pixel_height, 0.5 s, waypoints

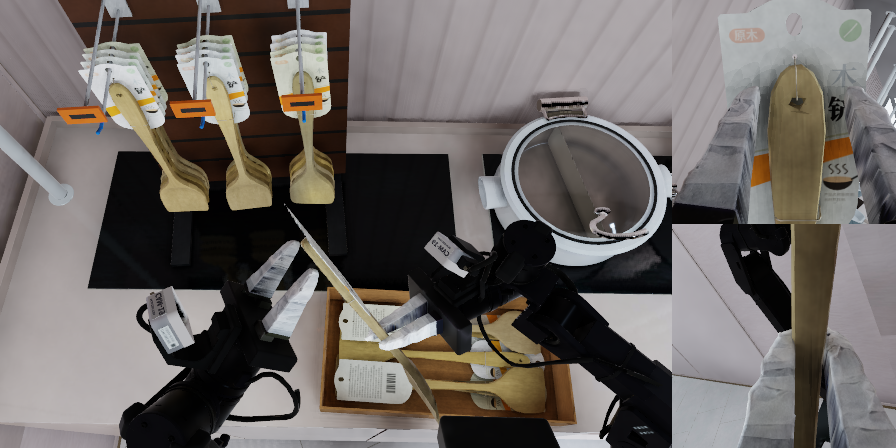R 56 594 131, -90 -7 -43, -41 47 78, 16. L -37 450 165, 55 -56 62, 41 -47 -78, 43. Camera 1042, 0 91 42, 100 0 0

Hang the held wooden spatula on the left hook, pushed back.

R385334448501500500484 L305259592500501500457
